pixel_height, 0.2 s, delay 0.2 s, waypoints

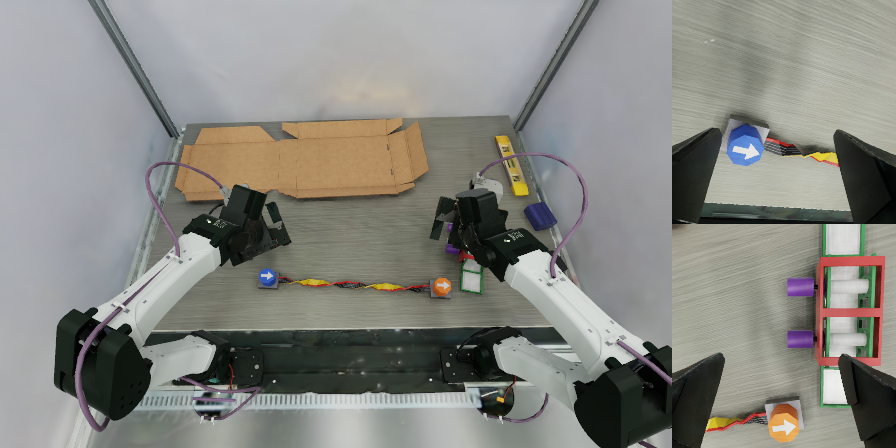R 278 722 391, 13 70 70, 97 5 -23, 93. L -180 746 373, 3 86 52, 92 -22 32, 93. Camera 853, -1 87 50, 100 2 0

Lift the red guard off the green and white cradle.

R474228128476497503500
